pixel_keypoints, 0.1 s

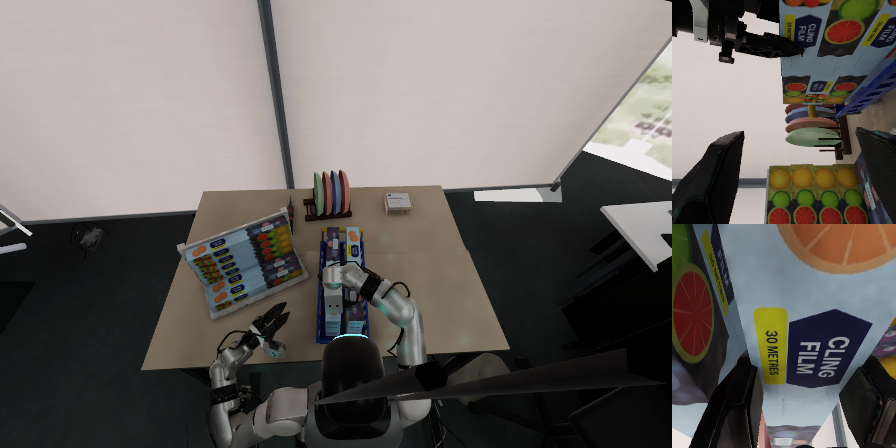R -9 181 913, 0 29 96, -100 1 -1, 37. L -146 246 856, 69 -56 46, -2 62 78, 63. Camera 1020, 2 -62 -79

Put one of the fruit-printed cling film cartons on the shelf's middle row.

R496581489503588491488589490 L417673499453634495450619503
